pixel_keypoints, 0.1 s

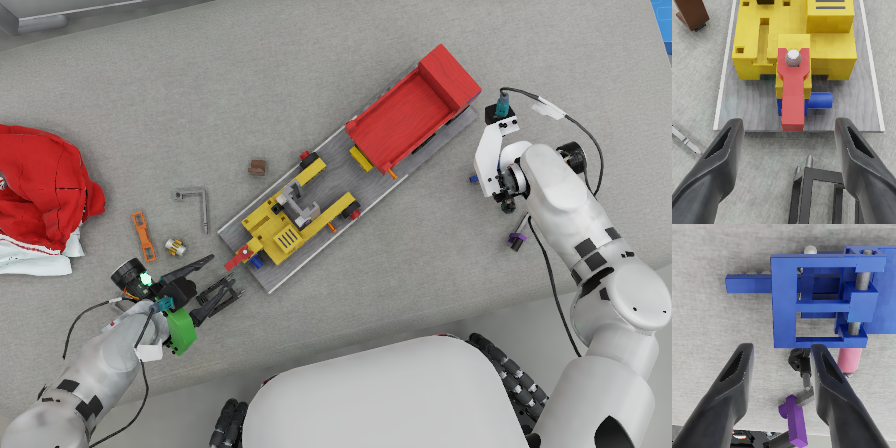R 228 -64 987, -5 1 100, 94 -33 5, 26. L -157 66 943, 66 -53 53, 65 76 -5, 41. Camera 1023, 1 -9 -100

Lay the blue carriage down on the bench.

R692422505650439504677425504 L310658500397603500366547500
